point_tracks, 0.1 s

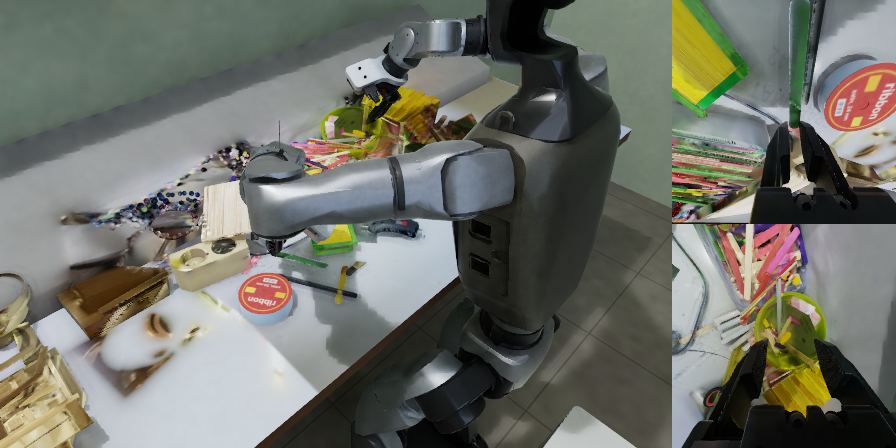R 53 -223 948, -48 51 71, -46 -84 29, 49. L -95 42 793, -13 71 69, -34 62 -71, 10. Camera 608, 0 -75 -67
0: (398.0, 64.1, 0.862)
1: (371.7, 123.7, 0.937)
2: (354.8, 96.5, 0.958)
10: (282.3, 194.4, 0.710)
11: (274.1, 255.8, 0.782)
12: (281.9, 243.6, 0.804)

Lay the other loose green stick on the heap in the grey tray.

0: (398.1, 64.3, 0.862)
1: (371.9, 123.9, 0.938)
2: (354.9, 96.5, 0.958)
10: (281.3, 168.3, 0.690)
11: (274.1, 230.8, 0.767)
12: (278.3, 222.5, 0.782)
